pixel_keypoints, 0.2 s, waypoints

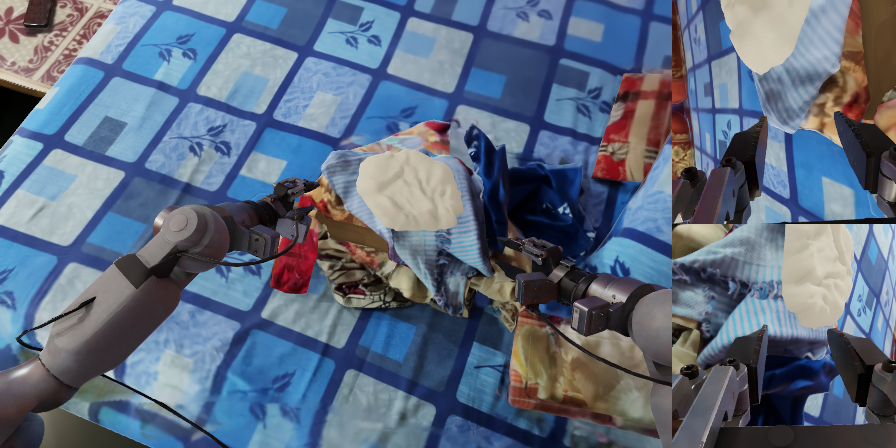R 280 47 912, -44 -30 85, -7 -93 -36, 42. L -44 -53 1014, 52 -27 81, -21 88 42, 43. Camera 1076, 0 -45 -89

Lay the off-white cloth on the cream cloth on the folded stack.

R697542527649538527642495531 L445470511475468513486431514
